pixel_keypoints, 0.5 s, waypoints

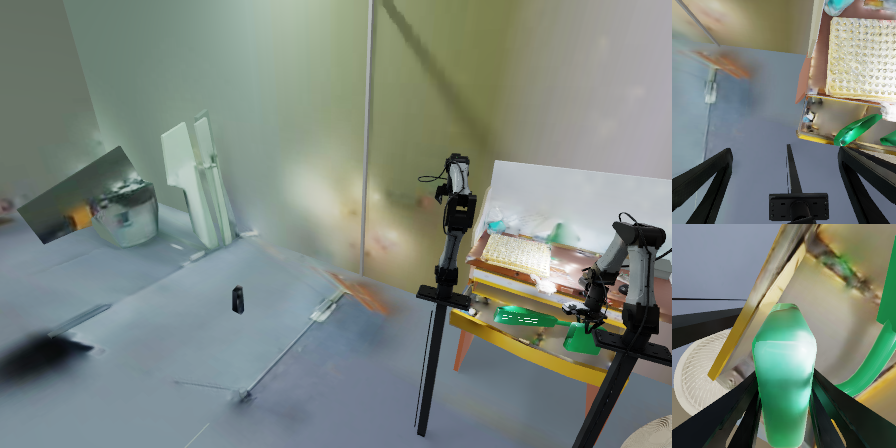R 1028 430 1384, -14 95 27, 6 -26 96, 42. L 522 -92 1498, 21 61 77, 90 19 -40, 98. Camera 866, 0 -91 -42

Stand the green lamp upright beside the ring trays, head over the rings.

R759608484749650495746646466 L617442500
